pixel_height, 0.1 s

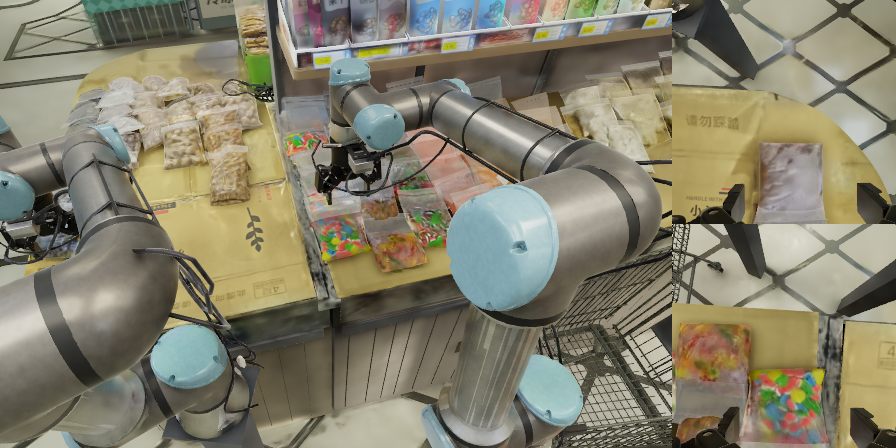R 33 705 728, 1 100 -5, -95 0 -31, 88. L -556 706 567, -1 100 0, -95 -1 -31, 87. Camera 924, 0 74 68, 100 -1 0

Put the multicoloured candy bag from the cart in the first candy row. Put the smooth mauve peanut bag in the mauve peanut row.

R348199217500500500501 L066252218500500500501
